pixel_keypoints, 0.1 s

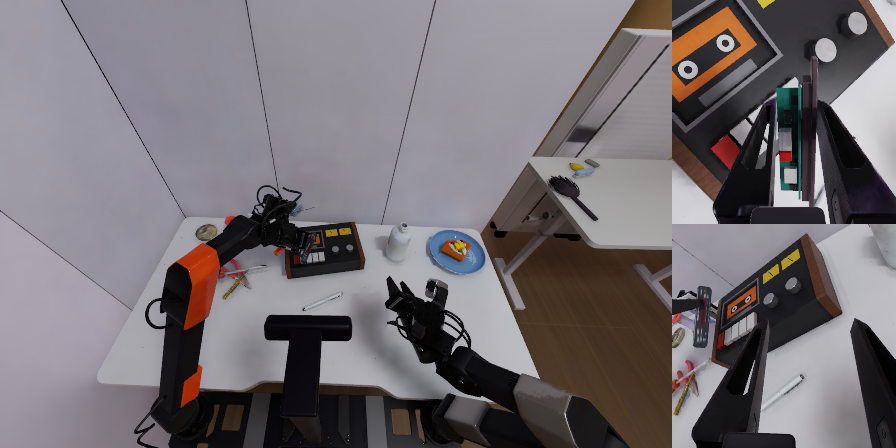R 157 152 694, -18 -56 81, 78 42 46, 47. L -89 49 834, 52 16 84, 82 18 -55, 22. Camera 815, 2 -66 -75

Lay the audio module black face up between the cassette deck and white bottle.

R564644508536582507551592505 L454520491485527489478525484
